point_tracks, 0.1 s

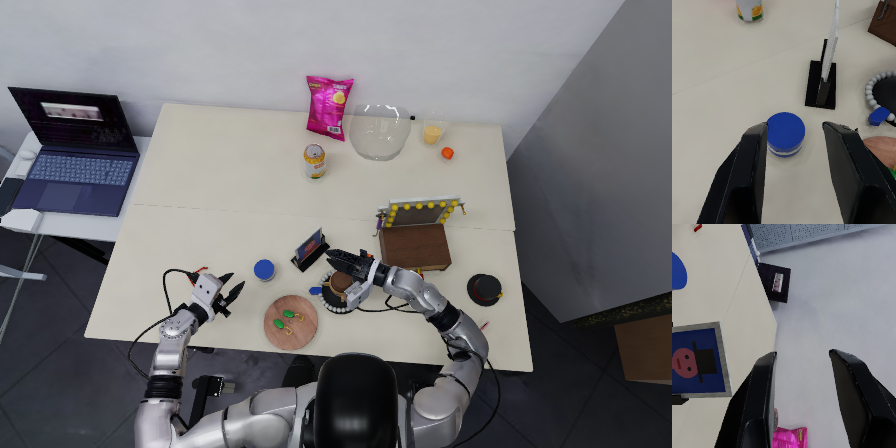R -11 75 798, -92 -29 27, -5 -59 -80, 30. L -237 133 842, 52 -50 69, 81 54 -23, 31. Camera 1001, 1 -40 -92
0: (382.0, 275.2, 0.765)
1: (331.6, 263.2, 0.818)
2: (330.2, 251.5, 0.778)
10: (195.3, 314.8, 0.759)
11: (243.9, 286.5, 0.836)
12: (227.7, 274.1, 0.848)

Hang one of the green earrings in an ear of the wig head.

0: (367.3, 278.3, 0.761)
1: (317.6, 270.8, 0.817)
2: (312.4, 262.6, 0.772)
10: (195.1, 314.9, 0.759)
11: (244.0, 286.8, 0.836)
12: (227.2, 274.0, 0.848)
